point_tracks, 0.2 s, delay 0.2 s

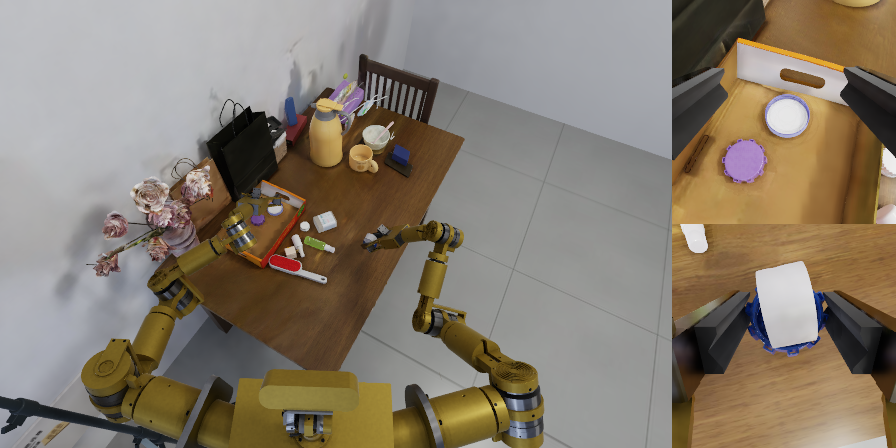R 130 66 1460, -43 12 90, 68 -61 41, 51. L -271 -113 1480, 10 -28 95, 99 13 -7, 78. Camera 1334, 1 -55 -83
0: (386.6, 238.4, 1.352)
1: (363.6, 246.9, 1.445)
2: (375.4, 235.4, 1.474)
10: (257.5, 201.9, 1.365)
11: (279.1, 196.5, 1.476)
12: (254.5, 193.5, 1.483)

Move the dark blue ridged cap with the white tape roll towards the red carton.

0: (384.8, 237.2, 1.348)
1: (362.9, 244.3, 1.444)
2: (372.8, 234.7, 1.467)
10: (257.5, 201.9, 1.365)
11: (279.3, 196.5, 1.476)
12: (254.3, 193.4, 1.483)
